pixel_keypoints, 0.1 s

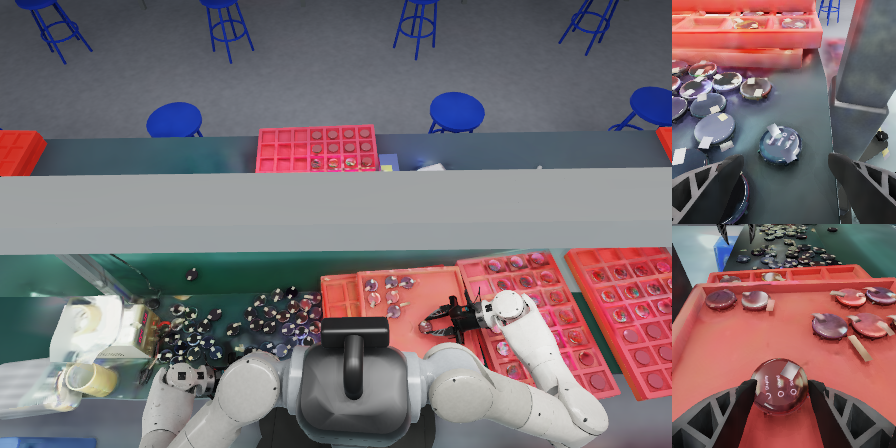R 288 315 1255, -81 32 49, -1 -84 54, 39. L -228 464 1243, 82 18 55, 17 83 -52, 63. Camera 1340, -2 -53 -85

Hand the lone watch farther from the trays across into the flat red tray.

R631641500595663503592642497 L387730500426752498424705502
